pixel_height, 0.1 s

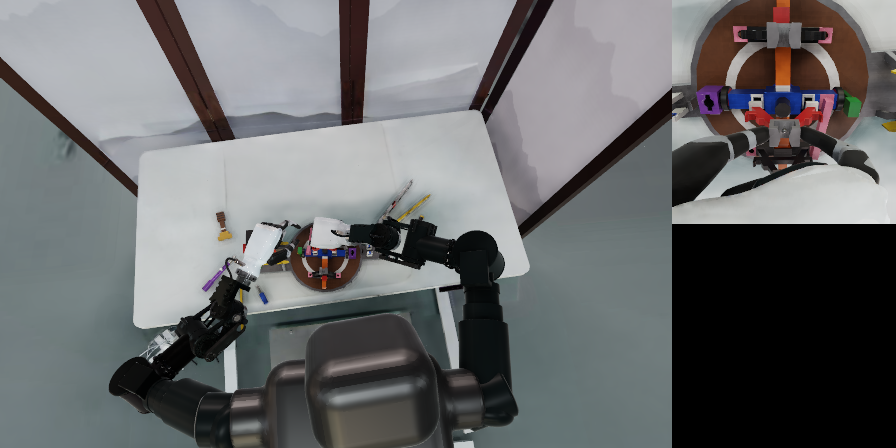R -51 1130 368, -1 100 2, -100 -1 2, 22, tips -30 132 183, -35 170 191, -34 130 137, -57 133 135, -75 133 133. L -112 1000 354, 85 45 26, 11 -64 76, 29, tips 48 128 182, 54 172 190, 48 129 136, 70 130 131, 89 132 128. Camera 1244, -1 93 36, 100 2 0

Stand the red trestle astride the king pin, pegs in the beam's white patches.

R324246110500500500478i500500500 L298235245500500500504t500500500i500500500r500500500
